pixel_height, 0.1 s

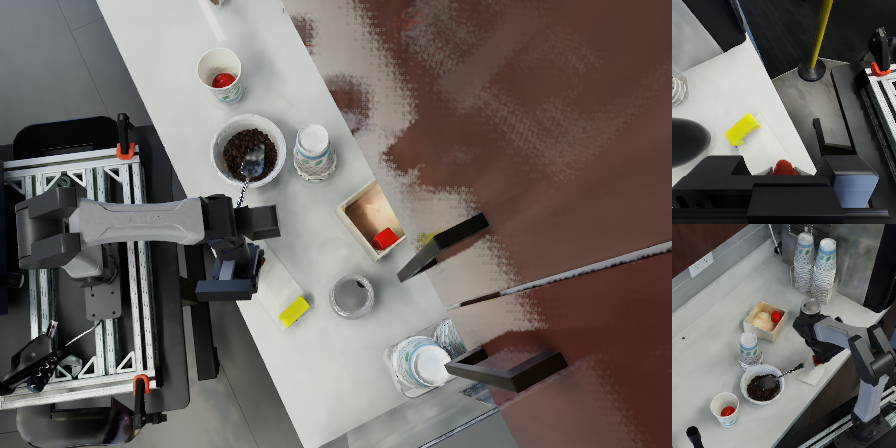R -162 1193 126, 10 81 -58, -99 11 -2, 32. Camera 1246, 1 98 19, 100 -1 0

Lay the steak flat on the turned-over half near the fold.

R265277046500503485495
